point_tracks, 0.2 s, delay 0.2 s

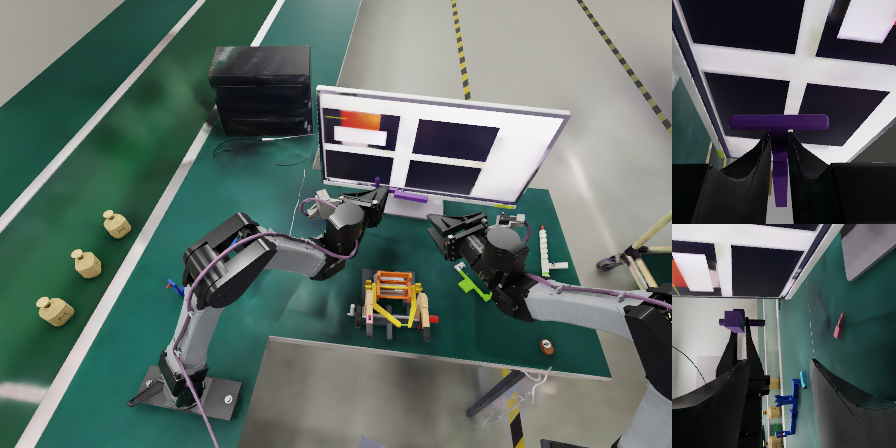R 227 -1 867, -32 -64 70, 22 67 71, 46. L 112 -79 903, 32 -74 59, -9 -65 -76, 12. Camera 869, 0 -61 -79
0: (463.0, 260.7, 0.783)
1: (433.8, 214.1, 0.843)
2: (434.8, 233.0, 0.890)
10: (368.8, 228.5, 0.832)
11: (382.4, 186.6, 0.891)
12: (382.3, 196.0, 0.915)

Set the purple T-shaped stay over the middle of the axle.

0: (463.2, 260.6, 0.783)
1: (433.8, 214.2, 0.844)
2: (434.8, 232.8, 0.890)
10: (368.3, 243.9, 0.857)
11: (381.8, 204.5, 0.922)
12: (382.4, 210.2, 0.936)
